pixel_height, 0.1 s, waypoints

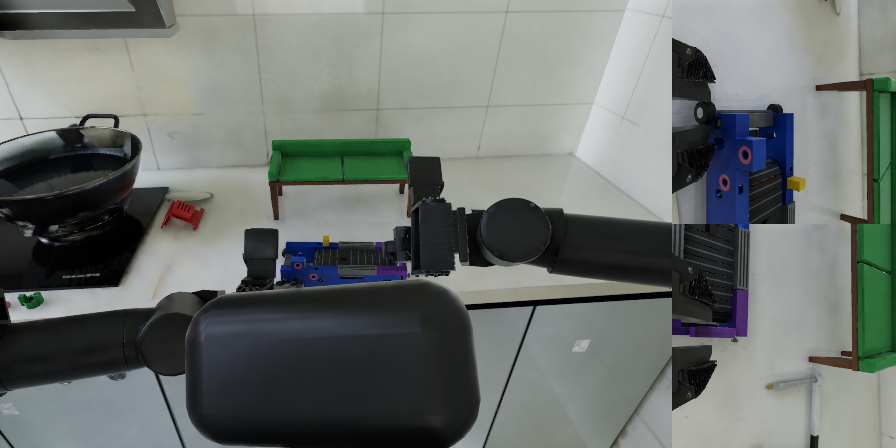R 133 479 628, 1 66 75, 100 -1 -1, 22. L -107 538 593, 2 50 86, 100 0 -3, 22. Camera 562, 0 55 83, 100 0 0

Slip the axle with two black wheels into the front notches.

R407251083500500500502 L280287024500501500478
